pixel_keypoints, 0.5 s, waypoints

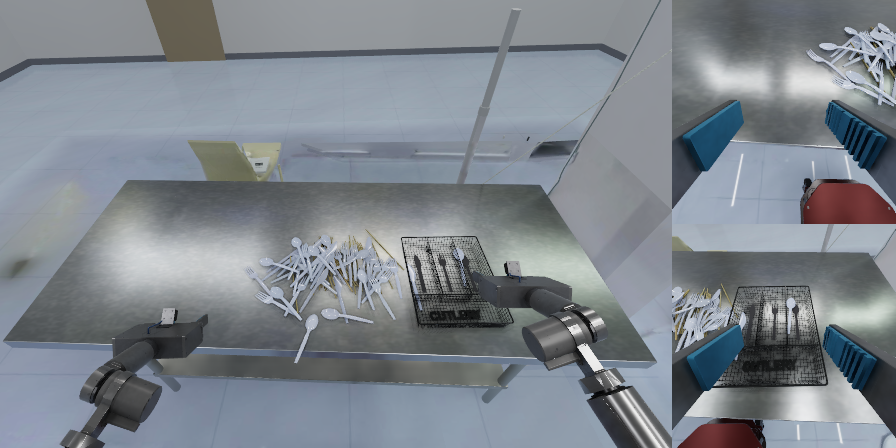R 386 129 782, 1 -7 100, 100 1 -1, 74. L -369 241 794, 0 -3 100, 100 -3 0, 74. Base. Head 0 45. Camera 850, -1 -72 -70

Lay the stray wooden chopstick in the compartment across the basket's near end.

B523507505
